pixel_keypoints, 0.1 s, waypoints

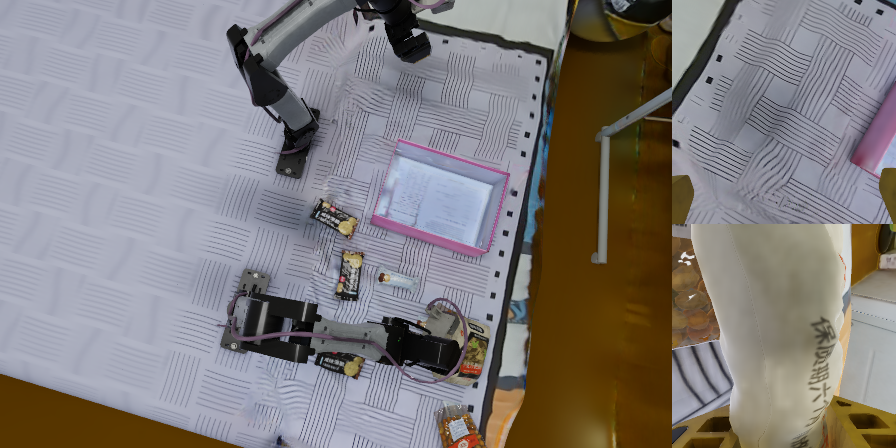R 254 310 982, 64 38 66, 69 10 -72, 32. L 156 -392 869, 50 4 87, 26 94 -19, 94. Camera 1097, 0 -20 -98

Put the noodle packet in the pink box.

R588648435607663439624673442 L553169500585248500568176499
